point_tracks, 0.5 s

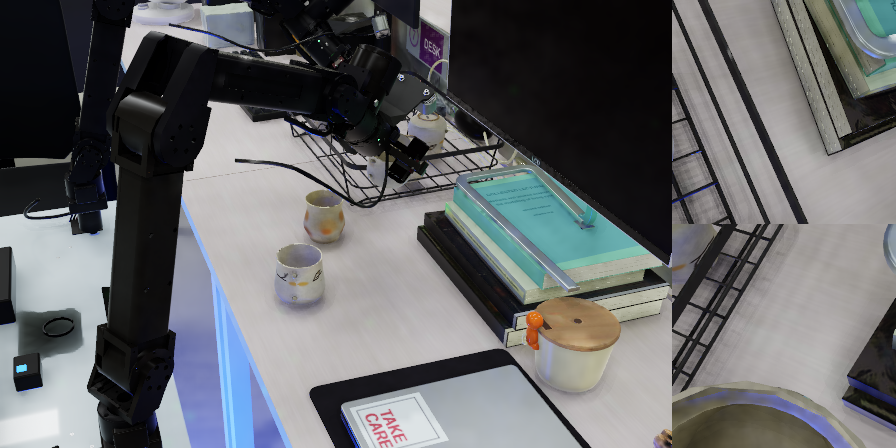R 79 -98 1201, 36 23 91, 73 54 -42, 64. L 56 -205 1355, 65 76 -1, -11 9 -99, 87. Camera 674, 0 -87 -50
0: (363.3, 129.9, 1.093)
1: (368.8, 142.8, 1.219)
2: (412.5, 171.8, 1.183)
10: (322.6, 44.8, 1.355)
11: (367.5, 97.8, 1.301)
12: (372.1, 101.9, 1.408)

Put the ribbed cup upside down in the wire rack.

0: (360.2, 125.7, 1.101)
1: (370.2, 109.6, 1.218)
2: (401.8, 139.6, 1.208)
10: (315.3, 31.8, 1.344)
11: (359.4, 70.9, 1.265)
12: (356.4, 101.3, 1.368)
